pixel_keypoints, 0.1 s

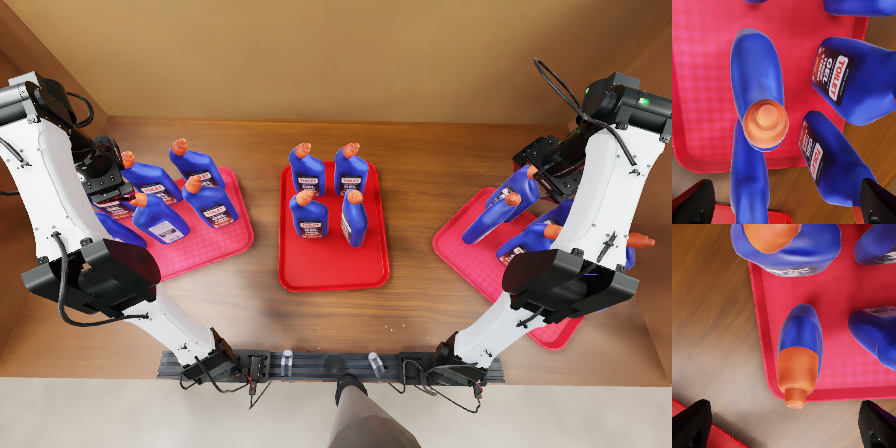R 412 -90 638, 8 22 97, 58 79 -23, 72. L -443 -87 632, -11 25 96, -45 -87 17, 71. Camera 811, 1 -42 -91

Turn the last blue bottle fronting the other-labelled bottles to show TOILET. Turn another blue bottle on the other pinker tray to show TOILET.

R718409584669432565698474560 L264410578296432565307478552
